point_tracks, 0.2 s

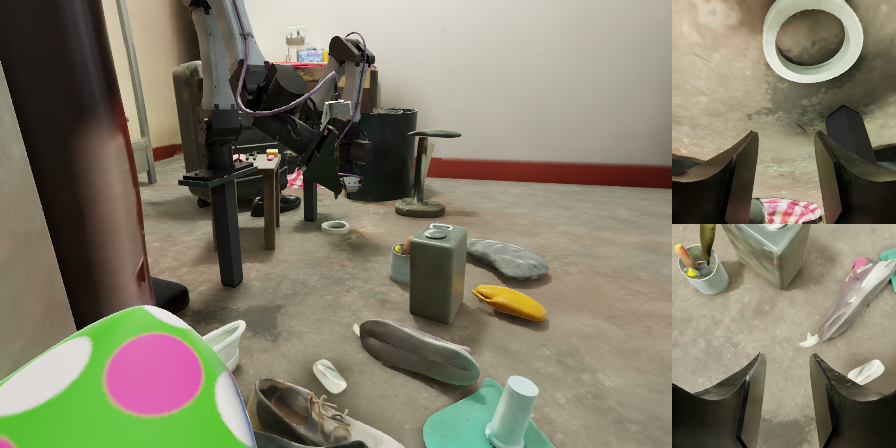R 2 -80 726, 84 49 24, 7 34 -94, 35. L 25 -104 1351, -1 93 36, -96 9 -27, 43. Camera 490, 0 -94 -34
0: (284.9, 151.4, 0.698)
1: (336.1, 180.7, 0.752)
2: (337.9, 187.3, 0.701)
10: (343.3, 164.2, 1.308)
11: (334.5, 196.8, 1.343)
12: (350.8, 195.6, 1.360)

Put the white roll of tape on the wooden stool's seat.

0: (284.9, 151.3, 0.698)
1: (336.1, 180.8, 0.752)
2: (337.9, 187.3, 0.701)
10: (347.0, 166.1, 1.305)
11: (338.7, 199.0, 1.336)
12: (355.1, 197.7, 1.352)
